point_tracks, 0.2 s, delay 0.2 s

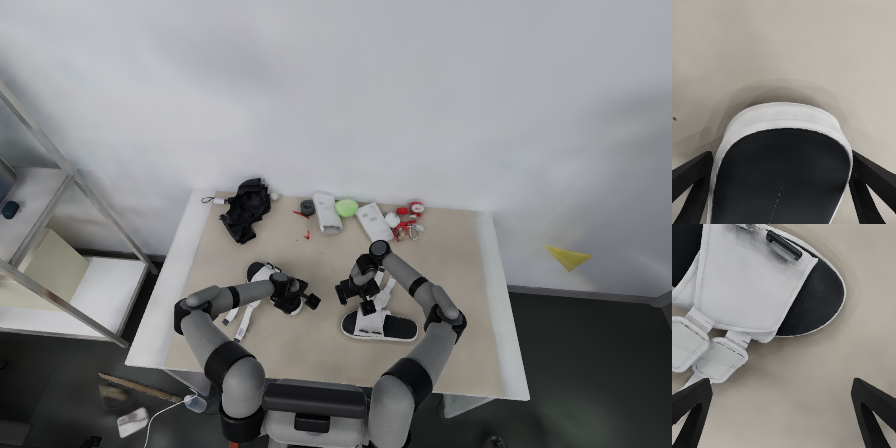R 72 258 1239, 2 66 75, -95 25 -20, 89. L -162 290 1336, -5 62 79, -45 69 -57, 84. Camera 1292, 3 -57 -82
0: (357.9, 279.9, 1.149)
1: (371.7, 294.4, 1.250)
2: (342.0, 303.7, 1.228)
10: (290.6, 286.9, 1.242)
11: (284.9, 314.1, 1.307)
12: (299.3, 291.3, 1.366)

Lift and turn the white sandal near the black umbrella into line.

0: (357.8, 279.9, 1.149)
1: (371.6, 294.4, 1.250)
2: (341.7, 303.8, 1.228)
10: (302.2, 310.4, 1.197)
11: (296.5, 332.3, 1.273)
12: (309.1, 317.5, 1.309)
